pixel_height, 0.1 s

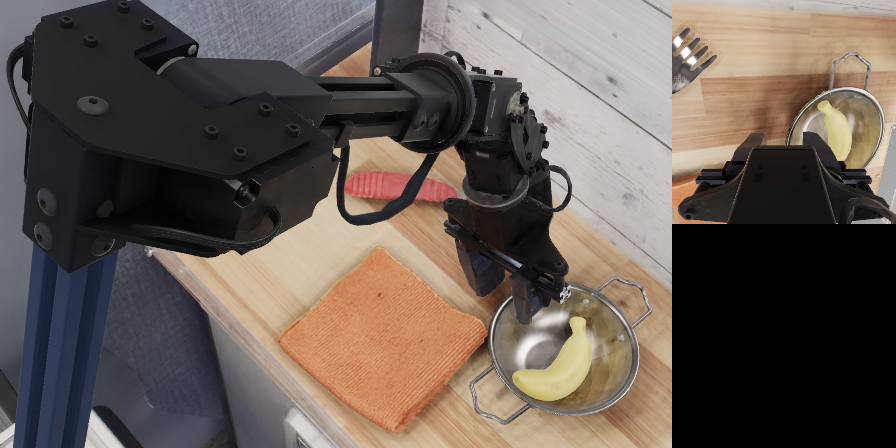R 116 571 323, 21 96 -20, 64 -29 -71, 29. Camera 605, 0 84 55, 100 0 0

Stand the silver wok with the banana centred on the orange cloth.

R508296028501501500499
